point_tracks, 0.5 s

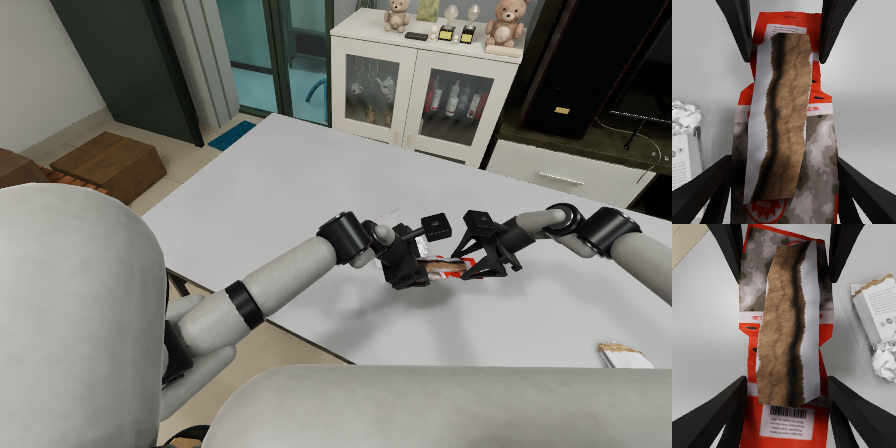R 253 83 667, -66 56 50, -10 -73 67, 50. L 166 89 660, 66 44 61, 12 74 -66, 62. Base. Camera 667, 0 -68 -73
0: (518.1, 232.8, 0.607)
1: (468.5, 279.9, 0.643)
2: (456.0, 251.5, 0.691)
10: (385.0, 244.8, 0.587)
11: (425.6, 286.8, 0.633)
12: (413.8, 252.3, 0.688)
base: (0.000, 0.000, 0.000)

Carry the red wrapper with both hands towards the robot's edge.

0: (517.9, 232.5, 0.606)
1: (467.7, 278.4, 0.644)
2: (456.1, 252.3, 0.688)
10: (384.4, 244.1, 0.586)
11: (424.6, 285.0, 0.634)
12: (413.8, 253.0, 0.684)
